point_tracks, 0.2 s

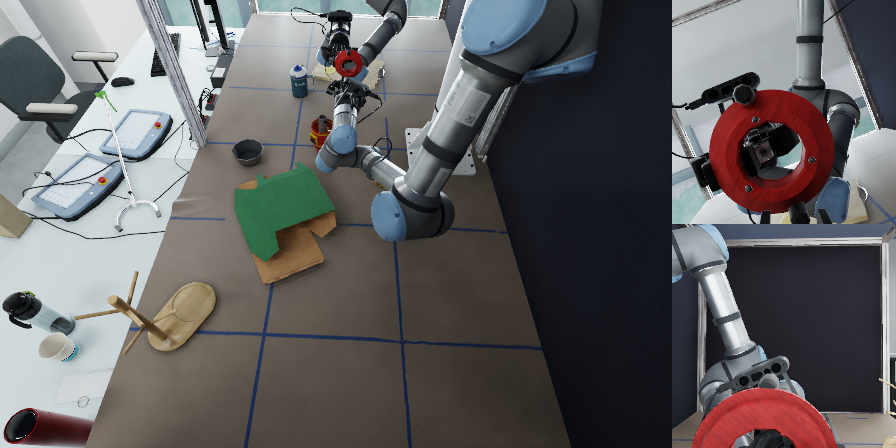R 9 -549 1171, -4 80 -60, -100 -4 1, 27. L 38 -491 1190, 4 -80 59, 92 26 29, 35. Camera 1008, 1 -57 -82
0: (339.6, 45.9, 1.243)
1: (345.5, 63.3, 1.171)
2: (331.6, 62.9, 1.172)
10: (346.1, 103.0, 1.118)
11: (354.2, 85.3, 1.197)
12: (339.7, 79.3, 1.182)

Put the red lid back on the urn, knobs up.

0: (339.6, 45.8, 1.243)
1: (341.5, 63.2, 1.171)
2: (335.6, 63.0, 1.171)
10: (346.4, 102.3, 1.122)
11: (354.1, 84.6, 1.201)
12: (340.4, 78.9, 1.186)
